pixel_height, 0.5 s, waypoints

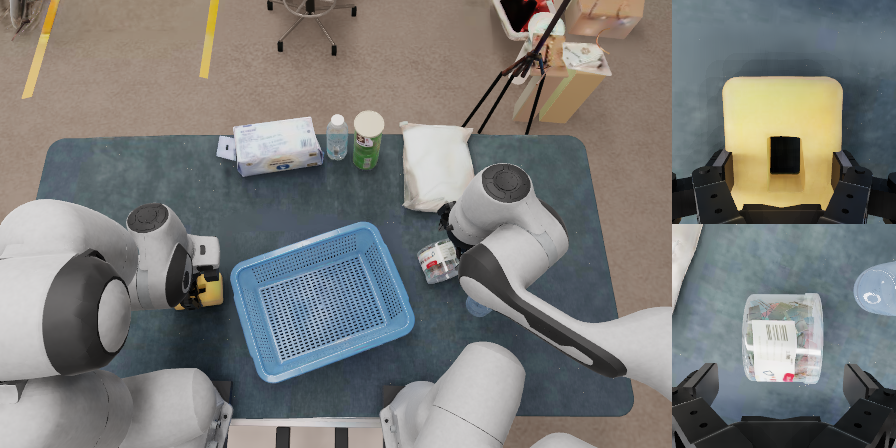R 260 967 298, 0 100 0, 32 0 -95, 85. L -302 1091 232, 2 99 -17, 14 -17 -97, 59. Camera 1120, 1 94 34, 100 -2 0

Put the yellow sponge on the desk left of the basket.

R452247153500500500501 L197290023500500500460
